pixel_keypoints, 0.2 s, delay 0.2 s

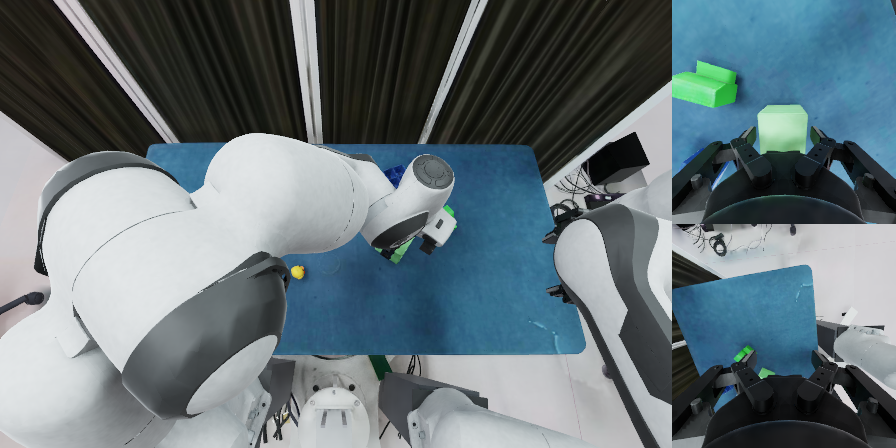R 379 73 578, 0 37 93, -15 92 -36, 85. L 155 38 829, 0 37 93, -58 76 -31, 85. Camera 851, 0 -37 -93

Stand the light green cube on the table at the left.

R765530500711520500716606500 L569498520549549518570501517
